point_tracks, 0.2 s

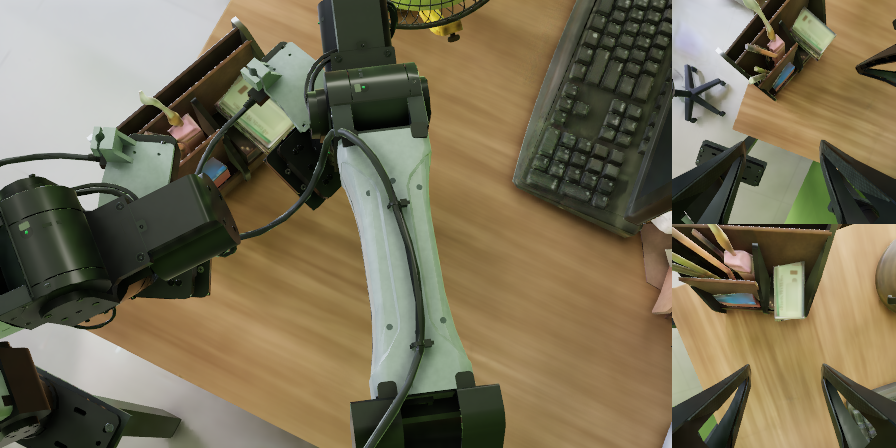R -18 -76 833, -25 4 97, 67 -71 21, 76. L -165 20 752, 2 -8 100, 100 5 -1, 77. Camera 947, 0 -26 -97
0: (350.3, 130.4, 0.717)
1: (286.2, 181.8, 0.823)
2: (349.9, 116.3, 0.843)
10: (118.3, 261.6, 0.632)
11: (208.0, 248.5, 0.751)
12: (102.9, 243.1, 0.752)

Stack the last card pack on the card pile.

done
